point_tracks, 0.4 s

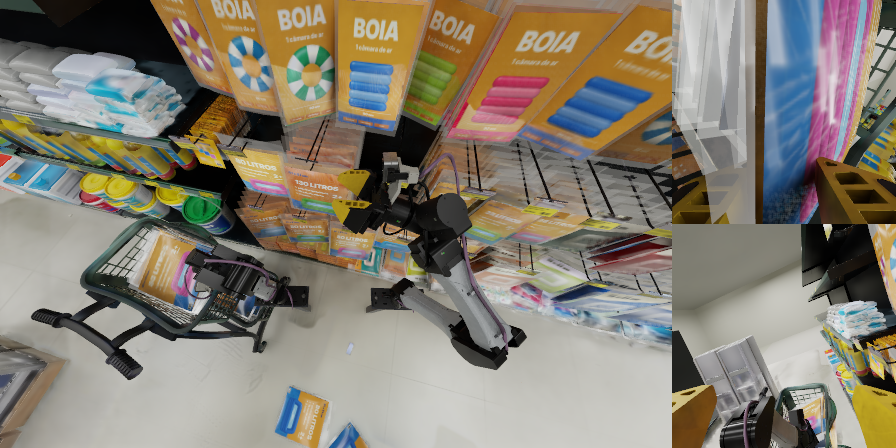R 10 -64 402, -93 -33 -15, 12 -68 73, 85. L -542 168 858, -73 7 67, -67 -21 -71, 33. Camera 1731, -1 -43 -90
0: (396.8, 211.8, 0.420)
1: (338.3, 207.6, 0.364)
2: (343.9, 176.8, 0.440)
10: (213.9, 266.8, 0.777)
11: (196.6, 264.4, 0.840)
12: (210.9, 265.4, 0.877)

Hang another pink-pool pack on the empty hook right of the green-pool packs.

0: (396.8, 211.8, 0.420)
1: (338.3, 207.9, 0.363)
2: (343.9, 176.7, 0.440)
10: (212.5, 260.9, 0.759)
11: (193.4, 259.4, 0.815)
12: (202.1, 259.9, 0.840)
